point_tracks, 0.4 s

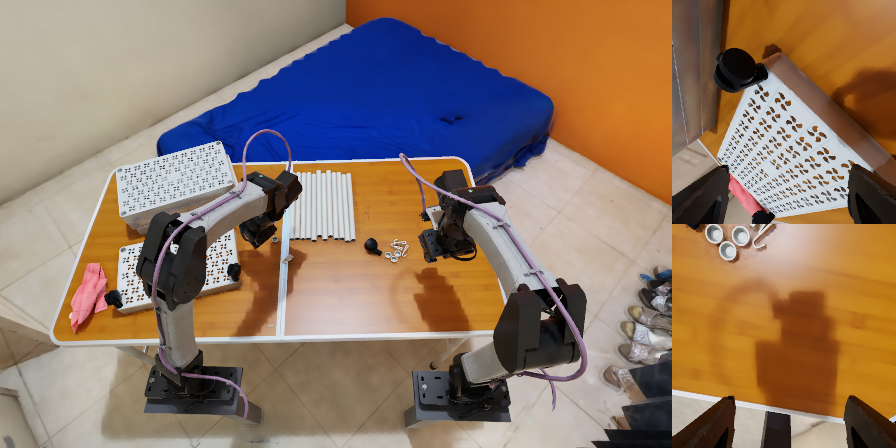R 244 72 874, -1 45 89, 97 -20 11, 54. L -242 12 963, -53 24 81, 59 79 15, 61. Camera 947, -1 -53 -85
0: (453.5, 232.5, 0.767)
1: (424.0, 257.7, 0.870)
2: (453.4, 251.1, 0.878)
10: (260.5, 217.2, 0.866)
11: (253.4, 240.9, 0.970)
12: (233.9, 216.3, 0.957)

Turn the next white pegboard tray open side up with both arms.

0: (453.5, 232.5, 0.767)
1: (424.1, 257.7, 0.870)
2: (453.3, 251.1, 0.878)
10: (260.1, 214.7, 0.865)
11: (252.6, 237.1, 0.971)
12: (232.5, 212.8, 0.955)
